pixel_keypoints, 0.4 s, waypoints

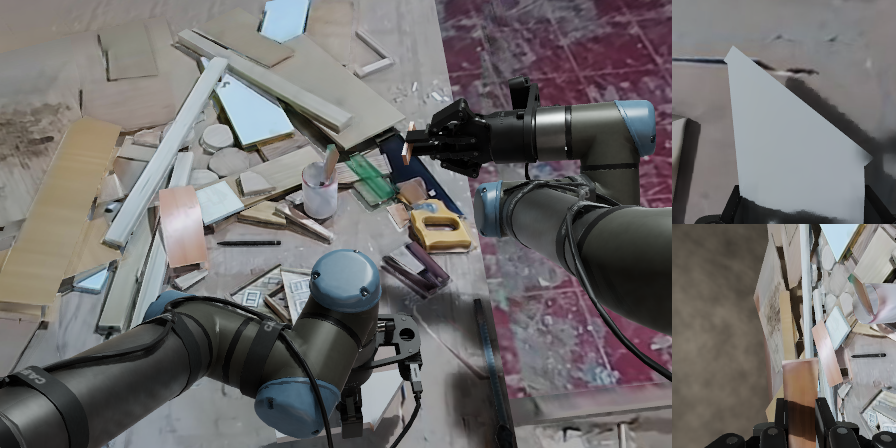R 120 -120 1042, -92 2 39, 30 67 67, 21. L 16 253 983, 4 64 77, 12 76 -64, 72. Camera 990, 0 -64 -77

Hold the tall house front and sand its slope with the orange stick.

R660372500578372507581388494 L509717515513803527509752501
